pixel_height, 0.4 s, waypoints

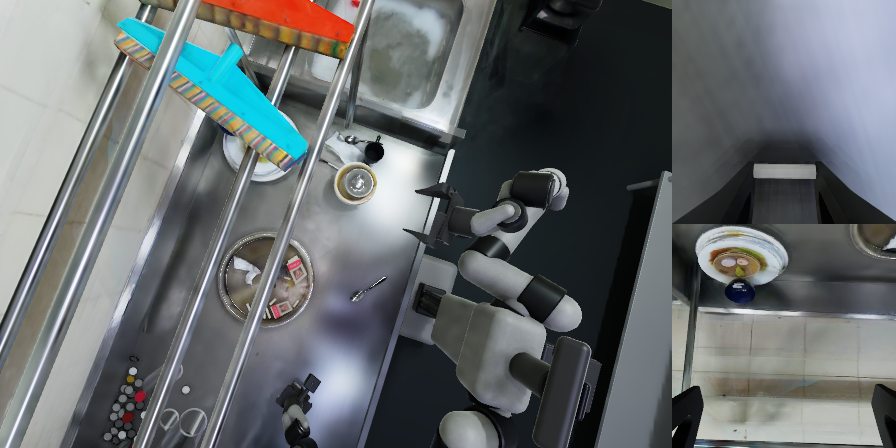R 180 678 86, -75 61 27, -32 3 -95, 89. L -132 1079 -473, -2 99 13, 76 10 -64, 30. Camera 1081, 0 100 8, 100 0 0

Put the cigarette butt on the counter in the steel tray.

L295393059499500500492
